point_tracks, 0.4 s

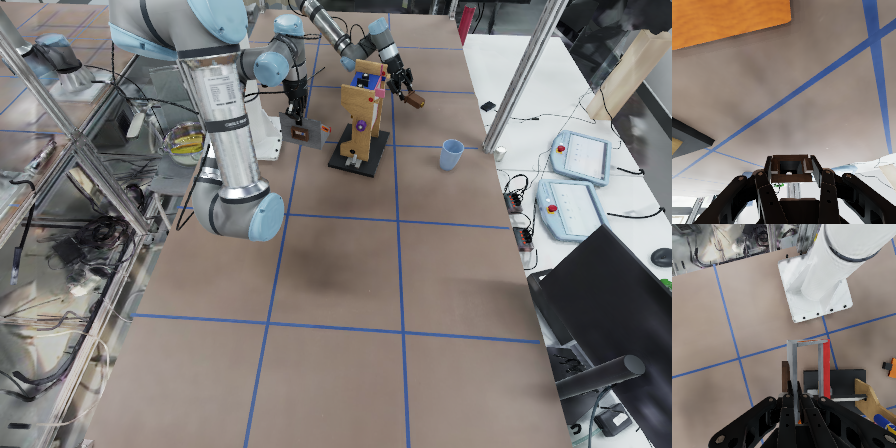R -121 -343 1149, 0 54 84, 32 -80 51, 7. L 314 -572 1541, 47 80 36, 69 -59 42, 60. Camera 1008, 0 -58 -82
0: (295.7, 89.2, 1.048)
1: (297.8, 123.3, 1.142)
2: (300.9, 118.0, 1.156)
10: (395.7, 69.3, 1.497)
11: (412.1, 91.4, 1.558)
12: (401.2, 99.4, 1.524)

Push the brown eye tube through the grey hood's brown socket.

0: (295.7, 89.2, 1.048)
1: (298.2, 122.6, 1.144)
2: (300.5, 118.7, 1.154)
10: (389.9, 69.5, 1.480)
11: (403.8, 94.1, 1.531)
12: (398.1, 98.0, 1.515)
